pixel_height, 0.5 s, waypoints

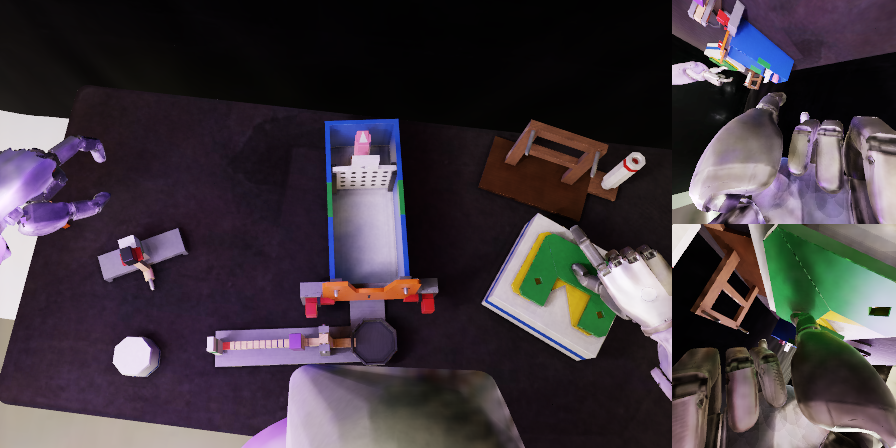R 390 919 233, -23 66 71, 20 75 -63, 58, tips -62 -60 200, -59 -127 200, -28 -77 100, -9 -79 93, 10 -87 83. L -323 760 293, 54 79 29, -14 -26 96, 42, tips -53 71 198, -51 121 199, -23 75 103, -3 77 97, 16 85 87. Camera 1045, 0 96 29, 100 0 0

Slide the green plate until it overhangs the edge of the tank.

R598264124499500499502i500500500 L098178285500500500503t500501500i500499500
